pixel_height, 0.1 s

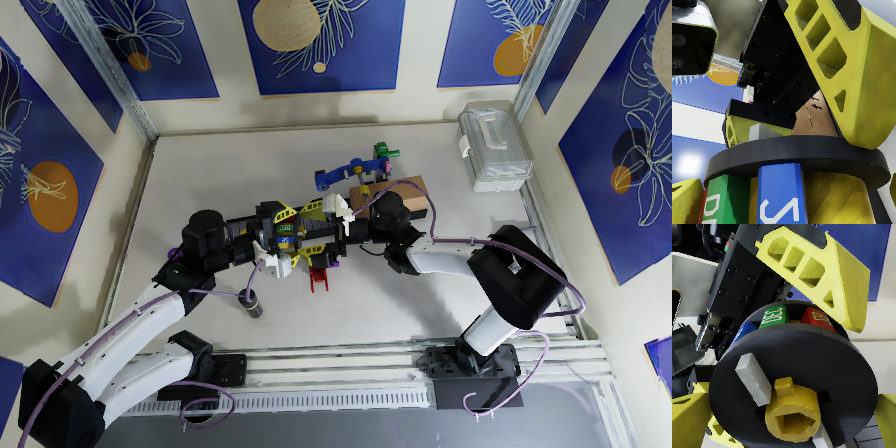R -91 701 418, -100 1 -1, -1 1 100, 84. L -111 700 416, 85 26 46, 1 86 -51, 93. Camera 941, -3 85 53, 100 3 0

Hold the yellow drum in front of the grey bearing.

R303233240500500500489 L293234240500500500480
